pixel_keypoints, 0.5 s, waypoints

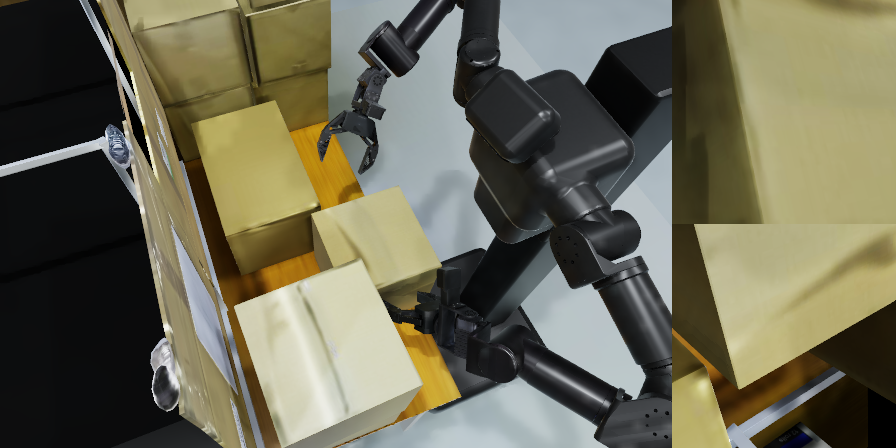R 7 -134 1293, -35 90 25, -92 -28 -27, 103. L 151 186 1232, -50 -17 85, 86 -11 49, 103. Camera 1356, 0 -49 -87

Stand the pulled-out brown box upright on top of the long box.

R519404563530467573494468550 L590633505577604504538617504
